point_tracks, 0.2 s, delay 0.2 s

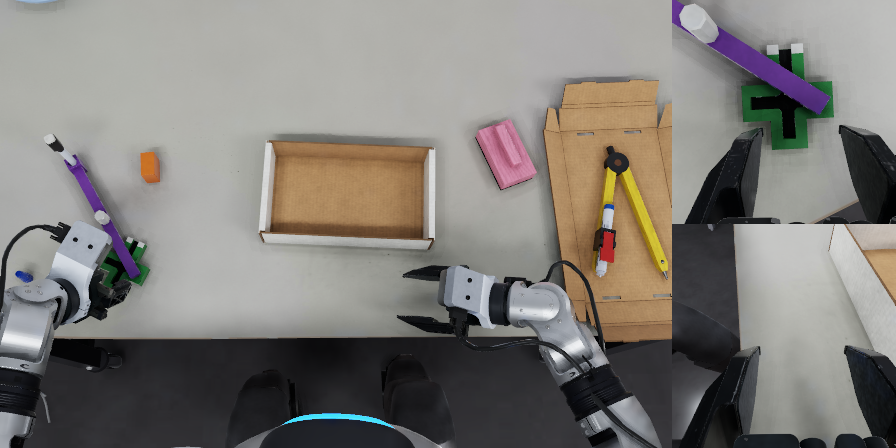R 93 93 886, -88 -2 47, 17 -95 27, 50. L -295 72 908, 21 -13 97, 91 40 -14, 45. Camera 938, 0 -28 -96
0: (502.2, 303.9, 0.830)
1: (405.1, 323.9, 0.877)
2: (412.6, 270.4, 0.896)
10: (55.6, 301.2, 0.792)
11: (131.9, 289.2, 0.903)
12: (89.4, 269.0, 0.912)

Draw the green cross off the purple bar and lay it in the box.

0: (502.2, 303.9, 0.830)
1: (405.1, 323.8, 0.877)
2: (412.7, 270.5, 0.896)
10: (61.1, 304.0, 0.812)
11: (133.0, 292.4, 0.925)
12: (91.7, 273.4, 0.933)
